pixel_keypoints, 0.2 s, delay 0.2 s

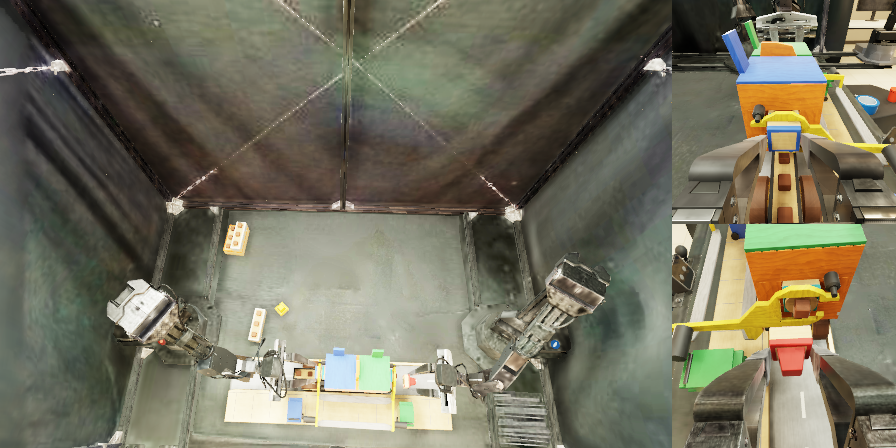R 202 419 1051, -86 20 46, 4 -89 46, 30. L -64 398 1059, 97 14 18, -5 90 -43, 30. Camera 1240, 0 -44 -90

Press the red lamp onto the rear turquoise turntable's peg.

R619728509574735511573723498 L432716502477726509477714497
